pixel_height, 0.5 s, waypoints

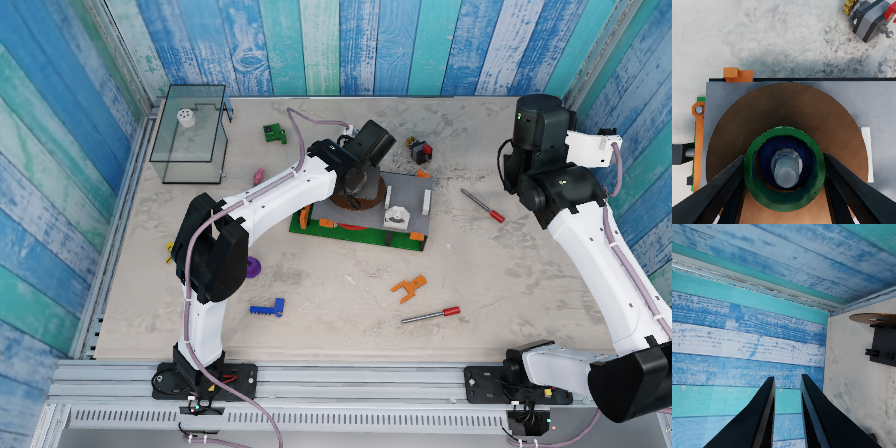R 371 591 536, 58 26 77, 11 91 -39, 18. L 27 805 562, 9 85 53, 99 -1 -16, 51. Camera 949, -1 87 49, 100 2 0

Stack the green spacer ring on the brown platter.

R563119358500500500501 L355184136498501501459
